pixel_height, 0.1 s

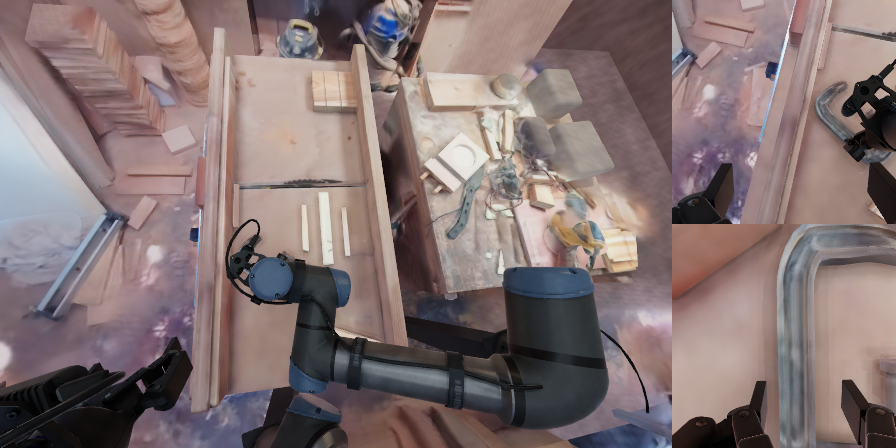R -88 770 50, -13 99 7, 46 0 89, 52. L -212 413 -78, -16 88 44, 95 1 32, 88. Camera 839, 13 95 28, 99 -14 0

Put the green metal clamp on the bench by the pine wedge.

R269279060499499500499
